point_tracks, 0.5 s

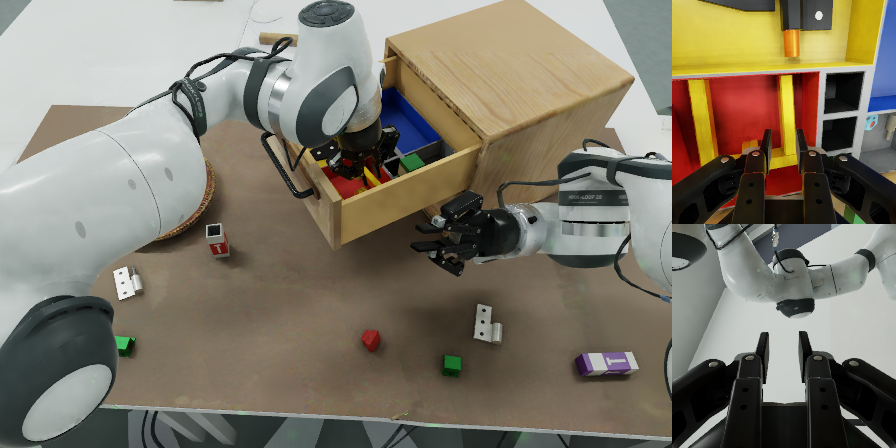R 125 20 643, -87 5 -49, -15 92 36, 25. L 63 -90 834, 22 49 84, 87 -49 6, 25. Camera 862, 0 -57 -82
0: (482.5, 233.0, 0.702)
1: (426.7, 223.3, 0.634)
2: (419.7, 252.2, 0.651)
10: (358.9, 132.4, 0.733)
11: (380.6, 169.5, 0.835)
12: (359.5, 181.1, 0.833)

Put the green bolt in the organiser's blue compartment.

0: (482.6, 233.1, 0.702)
1: (426.6, 223.5, 0.635)
2: (419.7, 252.1, 0.651)
10: (347.1, 90.9, 0.664)
11: (373.8, 137.2, 0.765)
12: (350.1, 149.2, 0.764)
